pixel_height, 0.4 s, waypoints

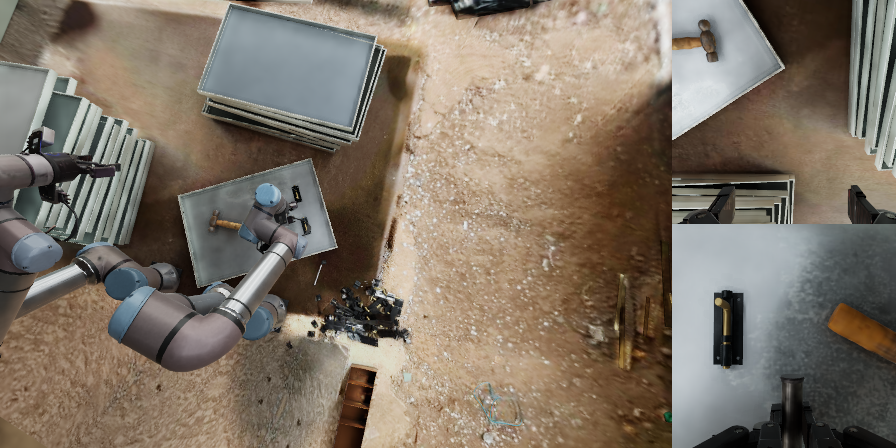R -216 1158 209, 0 100 1, -96 0 -28, 18. L -693 801 296, 13 89 43, -96 0 29, 88. Camera 1211, 0 99 13, 100 0 0

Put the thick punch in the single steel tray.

R286213031500500500482
